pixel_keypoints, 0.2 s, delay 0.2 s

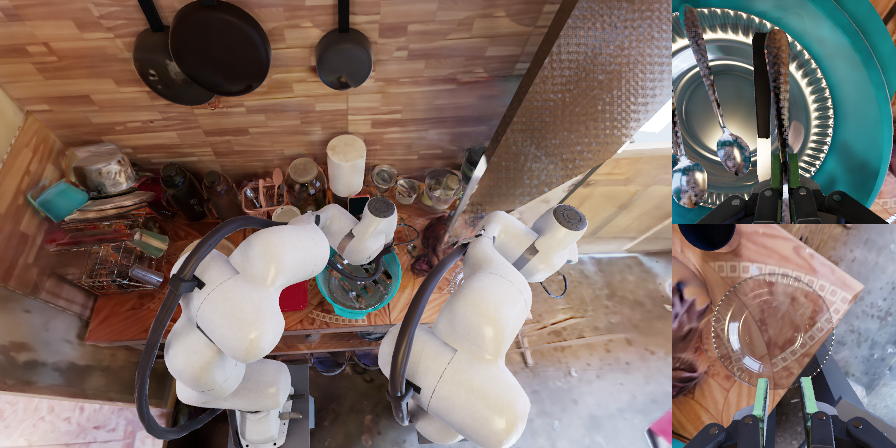R 524 139 1032, 9 45 89, 60 68 -41, 29. L 126 127 1146, 4 49 87, 80 -54 27, 8. Camera 1210, -2 -49 -87

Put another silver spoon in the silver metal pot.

R691548500668559502683581498 L531536458531558461527563463
